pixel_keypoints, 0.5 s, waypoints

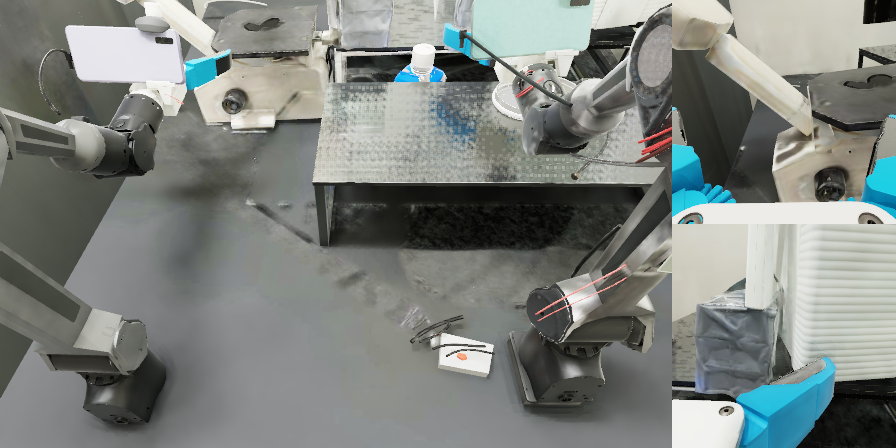R 277 -348 739, 2 -74 67, 100 -2 -5, 157. L -279 -321 772, -1 -74 67, 100 4 6, 157. Camera 586, -3 -64 -77

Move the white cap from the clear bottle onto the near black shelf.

R667261457600222465688212476
